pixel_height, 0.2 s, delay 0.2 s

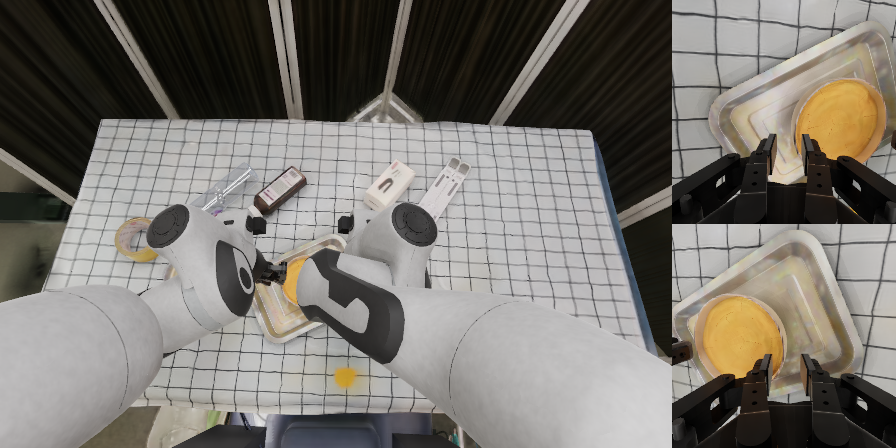R 16 770 175, -29 96 -2, 96 29 -1, 27. L -127 776 177, 29 96 -1, 96 -29 0, 24. Camera 863, 1 93 37, 100 -1 0

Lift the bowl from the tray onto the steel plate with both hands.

R335279074502500501501 L278279073501501497501
